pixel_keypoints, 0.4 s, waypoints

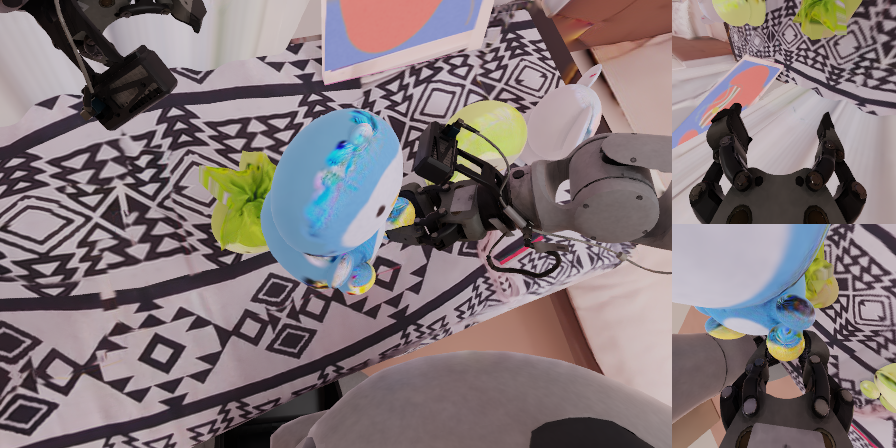R 76 -3 656, -86 15 48, 24 -72 65, 39. L -178 -188 511, 38 0 92, -84 42 35, 95. Camera 856, 26 -23 -94

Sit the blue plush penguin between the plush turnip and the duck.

R695483562601493582605479543 L215143500282265502367167498
